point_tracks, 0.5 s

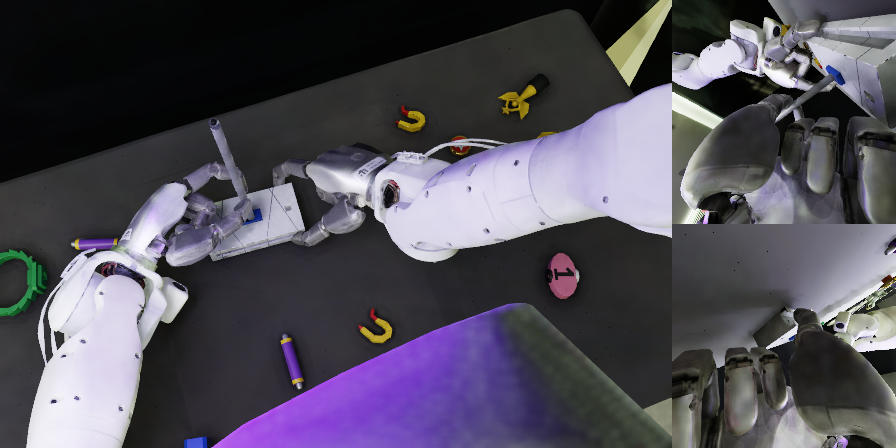R -55 -16 843, -62 46 64, 28 89 -36, 69, tips -38 -56 204, -37 -138 202, -14 -76 99, 6 -79 90, 22 -88 79. L -114 -36 760, 92 -18 35, -31 -88 35, 9, tips -40 87 192, -38 102 191, -18 73 100, 1 74 93, 22 80 85. Camera 789, 0 -38 -93
0: (351.4, 167.9, 0.766)
1: (288.7, 184.6, 0.859)
2: (305.0, 241.0, 0.827)
3: (-0.038, -0.056, 0.204)
4: (-0.037, -0.138, 0.202)
5: (-0.014, -0.076, 0.099)
6: (0.006, -0.079, 0.090)
7: (0.022, -0.088, 0.079)
10: (147.2, 212.4, 0.718)
11: (242.6, 185.6, 0.765)
12: (248.5, 205.3, 0.755)
13: (-0.040, 0.087, 0.192)
14: (-0.038, 0.102, 0.191)
15: (-0.018, 0.073, 0.100)
16: (0.001, 0.074, 0.093)
17: (0.022, 0.080, 0.085)

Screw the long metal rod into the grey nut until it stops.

0: (351.5, 168.2, 0.766)
1: (292.5, 197.9, 0.852)
2: (301.0, 227.2, 0.835)
3: (-0.037, -0.056, 0.204)
10: (147.7, 213.2, 0.719)
11: (241.0, 180.8, 0.770)
12: (250.4, 211.8, 0.754)
13: (-0.044, 0.080, 0.195)
14: (-0.040, 0.109, 0.194)
